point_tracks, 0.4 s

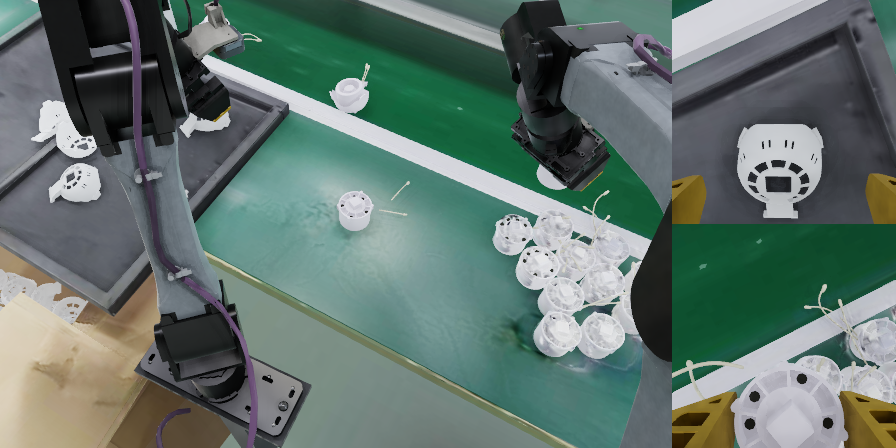R 294 -84 718, 44 26 86, 55 68 -49, 48. L -207 -205 873, 26 32 91, 61 68 -41, 78. Camera 698, 0 -54 -84
0: (552.7, 120.9, 0.615)
1: (543.6, 143.4, 0.735)
2: (582.7, 176.2, 0.702)
10: (163.1, 47.6, 0.764)
11: (221.3, 112.2, 0.853)
12: (189.2, 76.0, 0.894)

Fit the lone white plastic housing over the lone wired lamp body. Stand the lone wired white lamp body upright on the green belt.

0: (554.3, 95.1, 0.678)
1: (540.7, 117.9, 0.798)
2: (576.5, 142.6, 0.771)
10: (167.5, 70.6, 0.802)
11: (224.6, 130.0, 0.889)
12: (194.2, 95.1, 0.931)
